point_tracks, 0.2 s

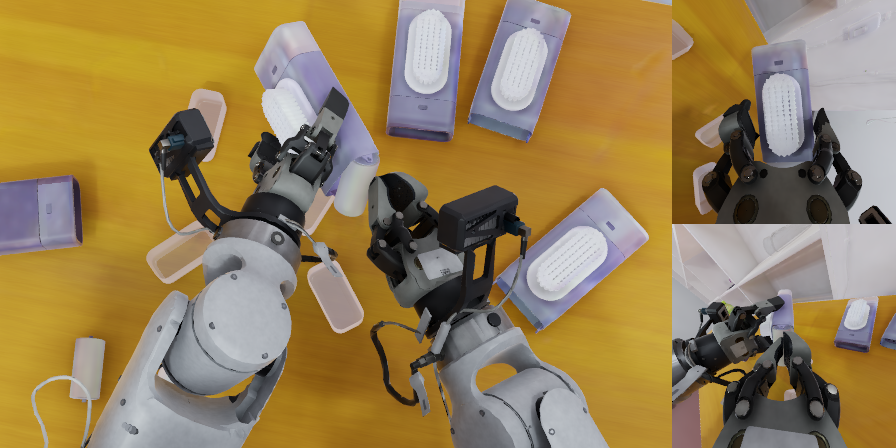R 39 -36 840, -48 -84 26, 78 -27 56, 0. L -22 -95 874, 27 -75 60, 50 -43 -75, 82. Camera 996, 0 -24 -97
0: (445.8, 297.7, 0.809)
1: (370.5, 187.9, 0.834)
2: (387.0, 182.5, 0.846)
10: (273.4, 218.8, 0.802)
11: (339.6, 96.3, 0.836)
12: (288.1, 150.7, 0.912)

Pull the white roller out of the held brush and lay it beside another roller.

0: (446.2, 297.8, 0.809)
1: (370.9, 188.0, 0.835)
2: (387.4, 182.6, 0.846)
10: (274.4, 219.1, 0.801)
11: (330.2, 107.6, 0.850)
12: (298.4, 141.1, 0.897)
